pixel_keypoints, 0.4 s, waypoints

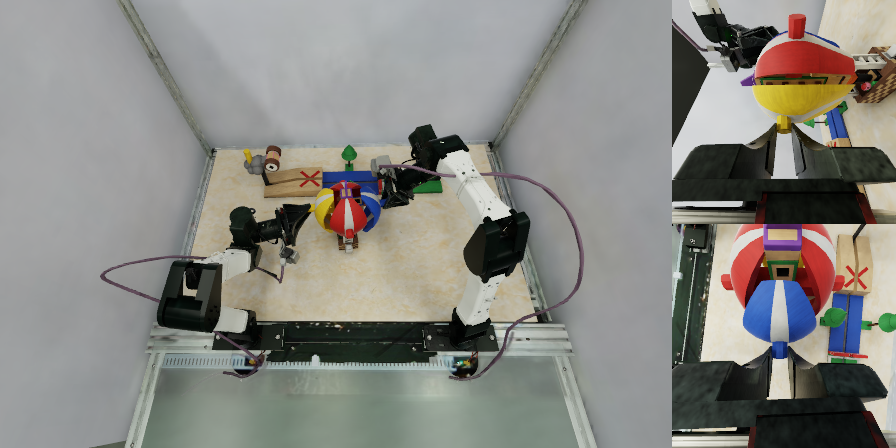R 140 -64 897, -74 40 55, -9 -86 50, 22. L -81 -40 896, 97 -23 9, 3 48 88, 22. Camera 972, -4 -49 -87

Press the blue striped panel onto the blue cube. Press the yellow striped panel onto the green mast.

R582436500545469507545460494 L433493502475482491473476513
